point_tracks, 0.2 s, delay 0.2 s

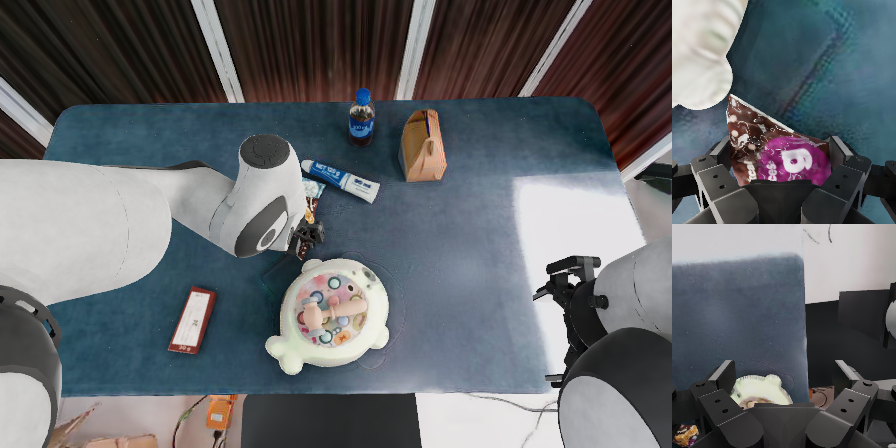R 252 134 438, 1 42 91, -7 91 -42, 85. L -95 33 817, 1 42 91, -98 -19 10, 80. Camera 767, -1 -42 -91
0: (619.0, 317.8, 0.329)
1: (542.0, 293.3, 0.460)
2: (557.2, 385.3, 0.416)
10: (285.4, 215.1, 0.708)
11: (271.0, 234.6, 0.822)
12: (314.8, 243.4, 0.812)

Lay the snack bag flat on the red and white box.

10: (282.7, 204.5, 0.671)
11: (268.1, 226.5, 0.785)
12: (313.9, 235.6, 0.775)
